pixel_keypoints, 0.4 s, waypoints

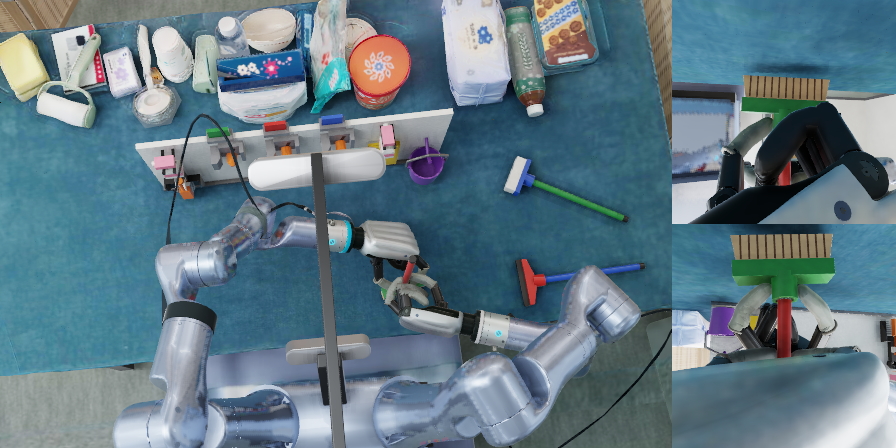R 124 94 1496, -32 -71 62, -93 35 -8, 10, tips -7 96 111, -23 114 142, -32 79 99, -43 85 79, -59 88 69. L 126 114 1549, 30 92 25, 94 -33 7, 21, tips 13 95 117, 34 121 142, 27 81 76, 46 85 70, 60 86 57. Camera 1591, 0 -23 -97

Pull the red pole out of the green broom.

R596655490575573490564579490t500500500i500500500 L549504503573589504562595505l500500500
